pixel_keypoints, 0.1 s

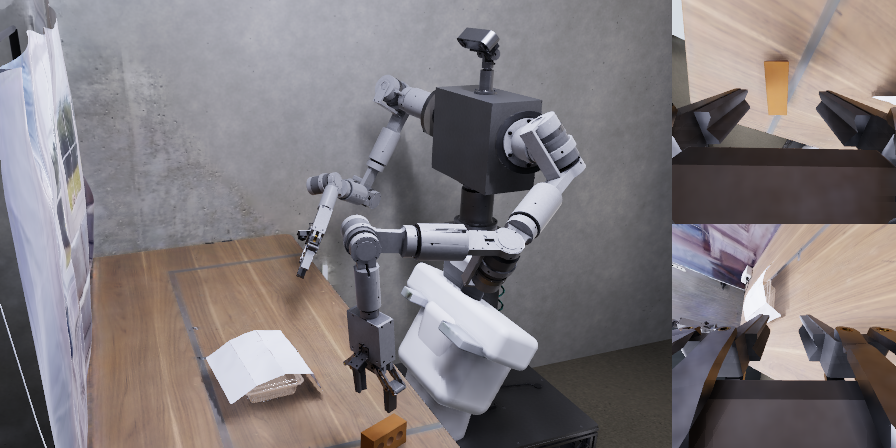R -93 130 1890, -26 77 -58, -28 52 81, 35. L 81 358 1348, 8 91 41, -65 -26 71, 74. Camera 923, 0 -94 -34

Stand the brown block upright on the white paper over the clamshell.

R479519500470560498466575502 L540692496528748498561781495
